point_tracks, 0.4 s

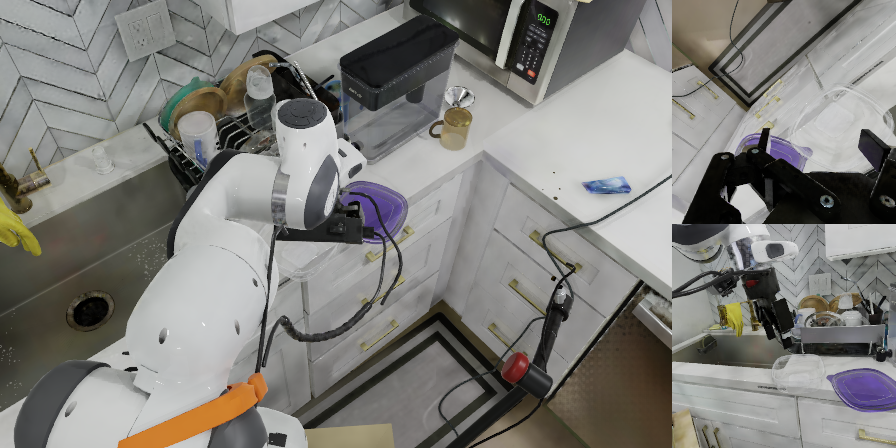R -21 22 1068, 8 51 86, -99 -5 12, 89. Camera 1026, 0 -62 -78
0: (318.6, 201.0, 0.965)
1: (353.8, 237.2, 1.061)
2: (296.8, 234.4, 1.074)

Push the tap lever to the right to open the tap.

0: (291.5, 193.9, 0.968)
1: (327.7, 228.4, 1.068)
2: (270.7, 228.9, 1.075)
